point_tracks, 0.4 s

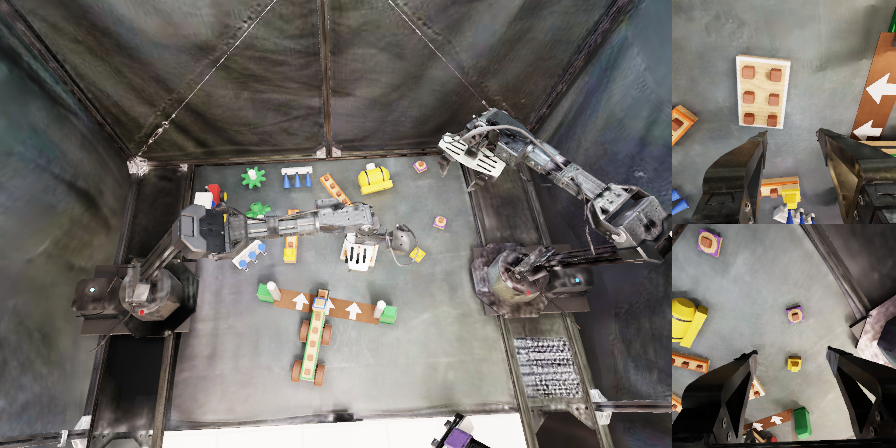R 304 -110 970, -1 42 91, 81 54 -25, 64. L 49 76 1003, -2 42 91, -11 90 -42, 47. Camera 1033, 0 -42 -91
0: (473.5, 151.5, 0.862)
1: (443.2, 171.4, 0.981)
2: (472.8, 188.5, 0.960)
10: (358.2, 235.3, 0.894)
11: (353.9, 265.8, 0.989)
12: (356.1, 241.6, 1.017)

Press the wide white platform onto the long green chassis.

0: (473.5, 151.5, 0.861)
1: (443.0, 171.2, 0.981)
2: (473.1, 188.6, 0.960)
10: (363.6, 222.4, 0.913)
11: (358.1, 253.4, 1.008)
12: (363.6, 230.0, 1.035)
